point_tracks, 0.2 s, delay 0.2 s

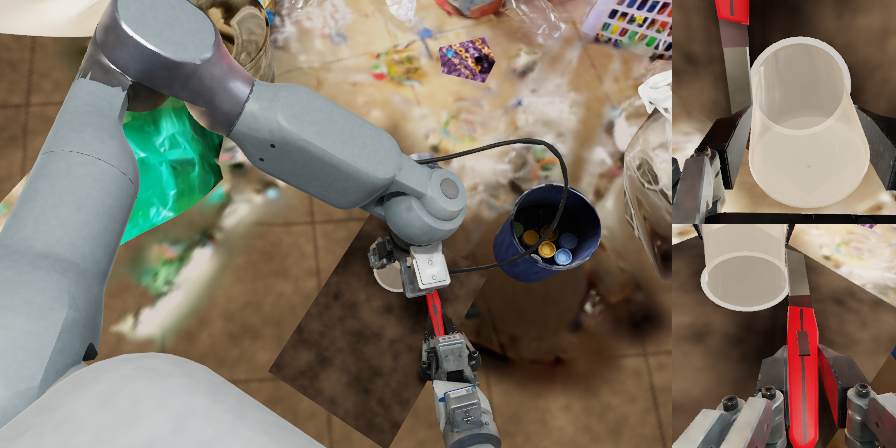R 167 152 1027, -8 -63 78, 97 -23 -8, 21. L 107 63 1026, 0 29 96, -98 20 -6, 64. Camera 1187, 0 -29 -96
0: (452.7, 374.0, 0.934)
1: (424.3, 317.8, 1.029)
2: (448.3, 312.5, 1.025)
10: (408.2, 243.0, 0.911)
11: (375.6, 267.2, 1.023)
12: (424.7, 256.8, 1.028)

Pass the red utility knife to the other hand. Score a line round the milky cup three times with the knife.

0: (453.5, 373.6, 0.934)
1: (431.4, 316.0, 1.028)
2: (443.3, 313.4, 1.026)
10: (409.2, 240.4, 0.911)
11: (376.9, 257.4, 1.028)
12: (426.1, 261.9, 1.025)
